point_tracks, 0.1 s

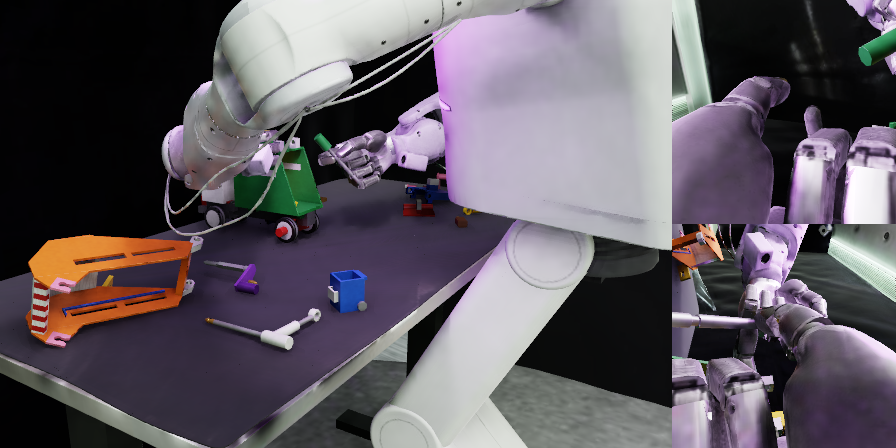R -2 -122 1110, -41 16 -90, 73 -53 -43, 4, tips -34 -89 193, -32 -98 191, -18 -75 99, 1 -78 91, 19 -87 80. L -79 -190 1068, 85 -38 37, -28 27 92, 23, tips -43 79 196, -41 110 196, -17 75 101, 3 76 93, 21 82 84. Camera 338, 0 -97 -26
0: (360.0, 151.7, 1.218)
1: (329.8, 159.6, 1.116)
2: (339.8, 151.8, 1.105)
3: (-0.034, -0.089, 0.193)
4: (-0.032, -0.098, 0.191)
5: (-0.018, -0.075, 0.099)
6: (0.001, -0.078, 0.091)
7: (0.019, -0.087, 0.080)
10: (226.2, 136.5, 1.023)
11: (287.2, 118.9, 1.088)
12: (292.6, 107.8, 1.048)
13: (-0.043, 0.079, 0.196)
14: (-0.041, 0.110, 0.196)
15: (-0.017, 0.075, 0.101)
16: (0.003, 0.076, 0.093)
17: (0.021, 0.082, 0.084)

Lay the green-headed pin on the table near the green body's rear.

0: (361.7, 151.8, 1.221)
1: (332.5, 162.7, 1.119)
2: (340.7, 156.6, 1.110)
4: (-0.031, -0.098, 0.191)
10: (226.2, 136.4, 1.023)
11: (287.0, 119.3, 1.089)
12: (292.8, 107.4, 1.047)
13: (-0.043, 0.080, 0.196)
14: (-0.040, 0.110, 0.196)
